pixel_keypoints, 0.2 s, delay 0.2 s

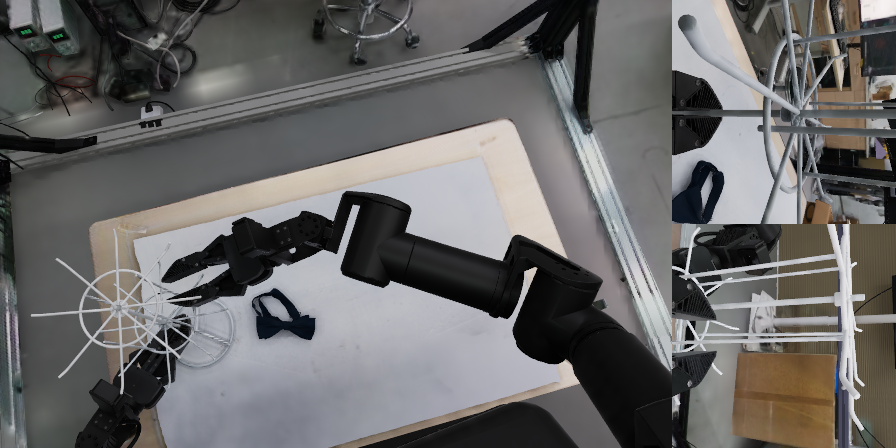R -256 97 815, -91 38 15, -33 -91 26, 29. L -283 183 960, 44 -74 50, 89 44 -12, 6. Camera 1102, 0 -27 -96

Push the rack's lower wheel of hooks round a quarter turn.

R400553501338614503331575501 L309733500354651500344643500
